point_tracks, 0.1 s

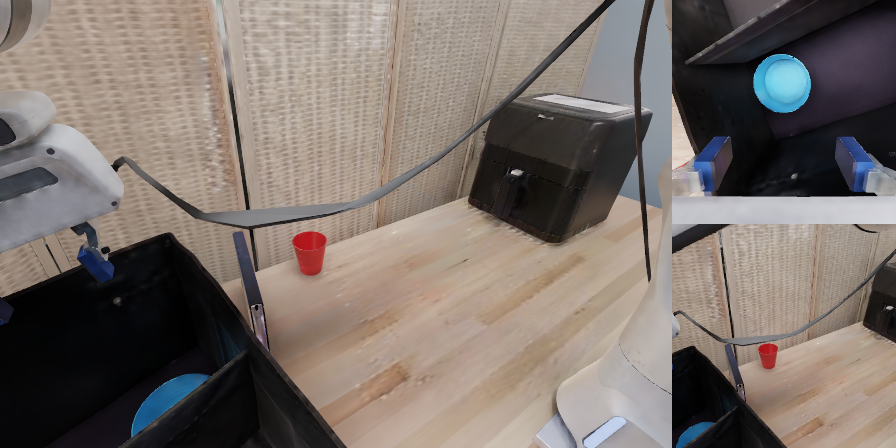R -265 59 308, 20 78 60, -89 40 -23, 79. Camera 500, 1 -86 -52
0: (-71.1, 175.6, 0.237)
1: (104.7, 265.5, 0.320)
2: (-11.6, 312.8, 0.297)

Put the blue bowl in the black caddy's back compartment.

0: (-65.9, 172.0, 0.238)
1: (108.9, 263.1, 0.319)
2: (-8.5, 311.5, 0.296)
